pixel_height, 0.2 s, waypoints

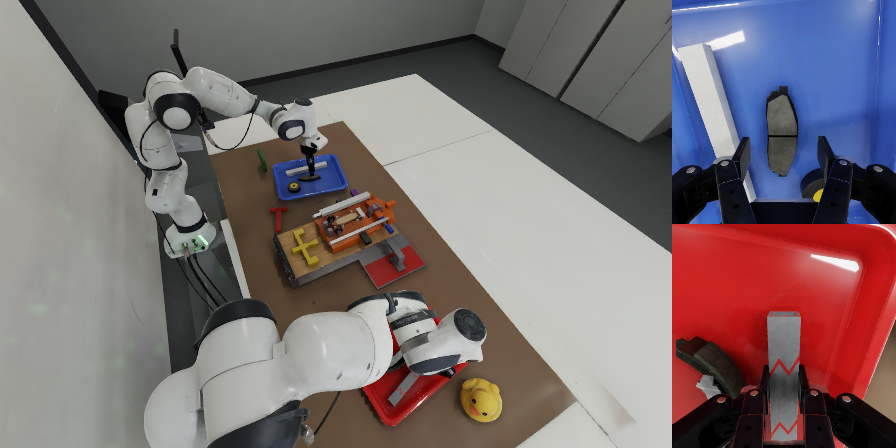R 271 917 179, -2 100 -1, 67 1 -74, 25. L -119 889 1012, 1 100 0, 17 0 -98, 62. Camera 951, 0 79 61, 100 0 0

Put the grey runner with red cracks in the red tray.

R424363023500500500475 L311173044500500500501
